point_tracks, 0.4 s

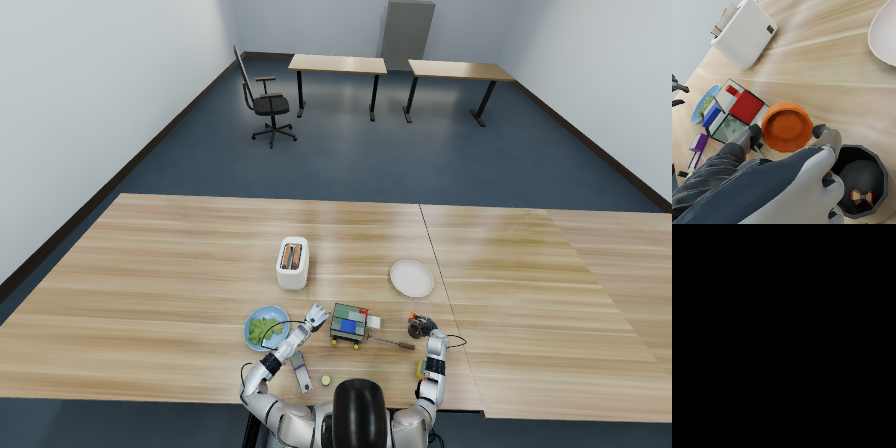R 322 398 1048, -79 -14 59, 59 8 81, 46, tips 10 69 137, 11 130 135, -5 80 89, -20 82 88, -33 86 82. L -53 381 1001, 13 50 85, 59 -73 34, 30, tips -5 78 132, -6 122 132, 7 81 87, 20 83 85, 34 87 79. Camera 1147, 3 -68 -74
0: (444.3, 331.5, 0.977)
1: (411.2, 322.1, 1.021)
2: (416.5, 318.5, 1.074)
3: (0.010, 0.069, 0.137)
4: (0.011, 0.130, 0.135)
5: (-0.005, 0.080, 0.089)
6: (-0.020, 0.082, 0.088)
7: (-0.033, 0.086, 0.082)
10: (316.7, 314.3, 0.899)
11: (326.5, 315.0, 1.010)
12: (318.9, 325.8, 0.993)
13: (-0.005, 0.078, 0.132)
14: (-0.006, 0.122, 0.132)
15: (0.007, 0.081, 0.087)
16: (0.020, 0.083, 0.085)
17: (0.034, 0.087, 0.079)

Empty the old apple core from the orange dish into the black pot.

0: (436.2, 322.4, 0.973)
1: (404.5, 322.3, 1.030)
2: (409.6, 317.9, 1.068)
10: (316.7, 314.3, 0.899)
11: (326.7, 314.6, 1.010)
12: (318.6, 326.2, 0.992)
13: (-0.004, 0.078, 0.132)
14: (-0.006, 0.121, 0.132)
